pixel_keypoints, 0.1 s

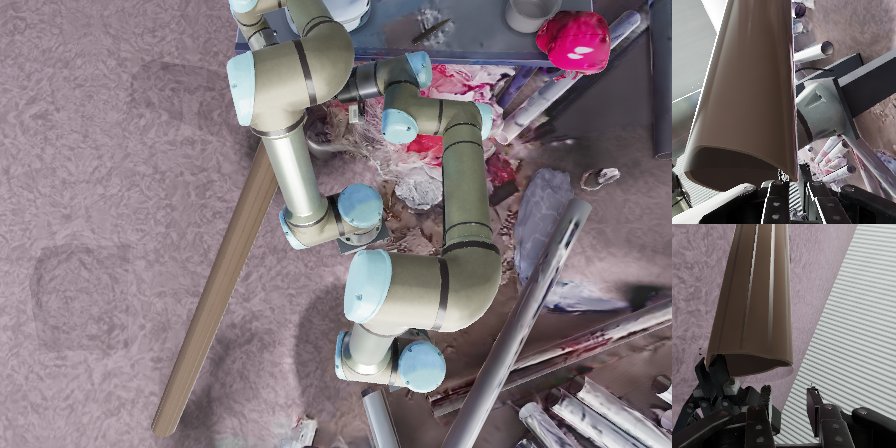R -93 -316 981, -90 4 44, -43 18 -89, 32. L -102 -312 1076, 47 88 7, 32 -24 92, 11. Camera 1661, 0 -18 -98

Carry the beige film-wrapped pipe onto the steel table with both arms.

R496299513459314512449310512 L442270500464329495462329505
